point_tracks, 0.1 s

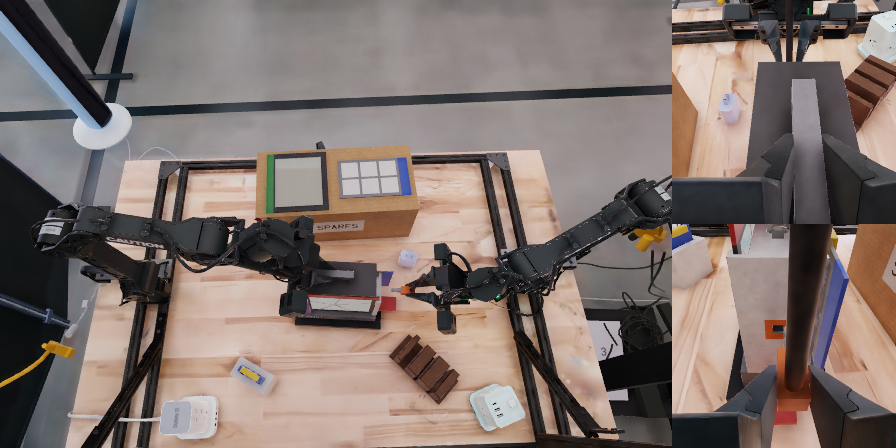R 166 147 922, -89 14 43, 6 -91 41, 16. L -14 99 821, 82 28 51, -5 91 -41, 14. Camera 1034, -1 -41 -91
0: (467.1, 286.6, 0.871)
1: (411.5, 298.6, 0.915)
2: (411.2, 282.8, 0.930)
10: (274.3, 259.8, 0.760)
11: (328.1, 282.4, 0.814)
12: (329.2, 266.0, 0.828)

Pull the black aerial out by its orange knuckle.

0: (472.1, 284.0, 0.869)
1: (416.2, 292.5, 0.918)
2: (416.0, 283.6, 0.926)
10: (272.7, 257.5, 0.748)
11: (327.7, 277.0, 0.805)
12: (328.3, 267.1, 0.813)
